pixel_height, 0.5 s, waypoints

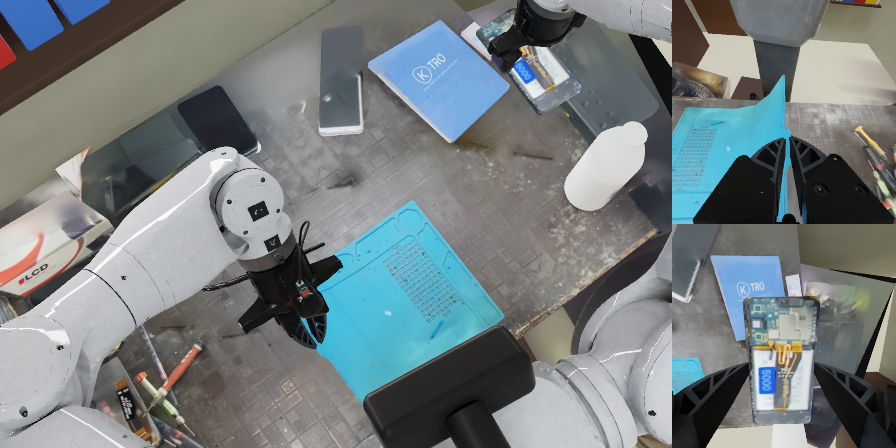R 280 1086 579, 0 100 0, 84 0 54, 74. L -29 1106 173, 33 77 -55, -80 -8 -59, 10. Camera 1249, 0 96 29, 100 0 0

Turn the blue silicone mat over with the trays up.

R530058163500500500489 L298368035491501511490
